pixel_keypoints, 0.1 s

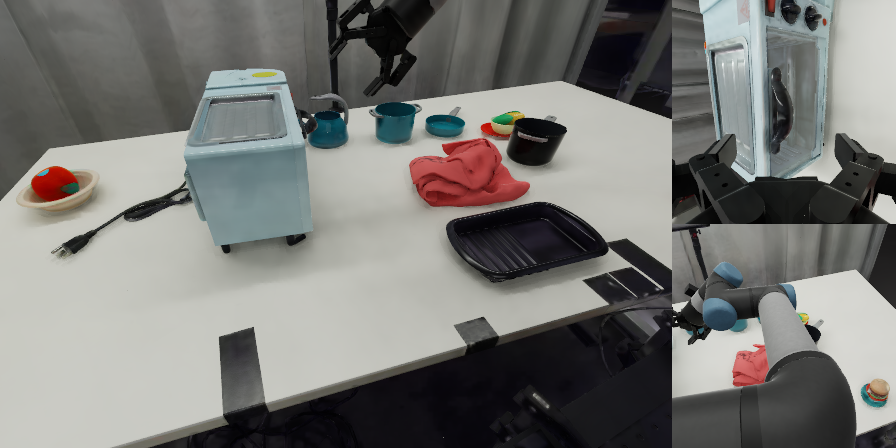R 26 -263 580, -68 65 34, 71 46 54, 85. Camera 416, -4 -78 -63

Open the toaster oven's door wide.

R561197513491248509530311510
